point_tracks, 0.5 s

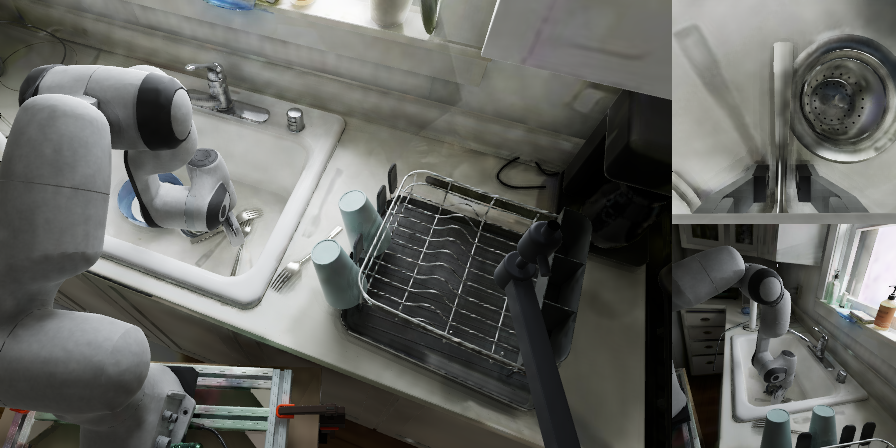R -293 1 1194, 0 52 85, -48 -75 46, 22. Camera 848, 0 -51 -86
0: (218.7, 199.4, 1.092)
1: (231.3, 230.3, 1.185)
2: (225.8, 218.8, 1.204)

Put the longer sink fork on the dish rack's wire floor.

0: (217.4, 199.1, 1.082)
1: (228.8, 227.3, 1.179)
2: (226.1, 221.8, 1.189)
